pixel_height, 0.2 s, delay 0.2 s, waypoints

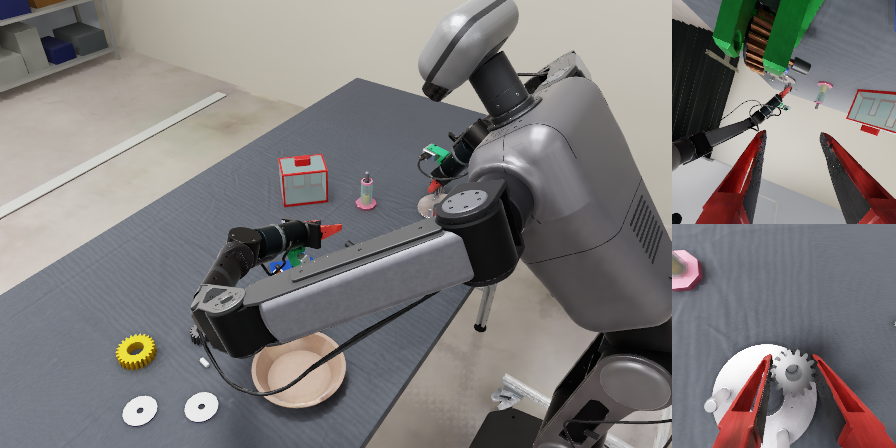R 286 859 1246, -33 87 38, 68 -7 73, 42. L -23 743 921, 67 32 67, -74 30 60, 55. Camera 906, 0 63 78, 100 0 0

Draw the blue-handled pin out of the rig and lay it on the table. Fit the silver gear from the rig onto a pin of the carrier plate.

R437186045495510504458 L325226164499499500501
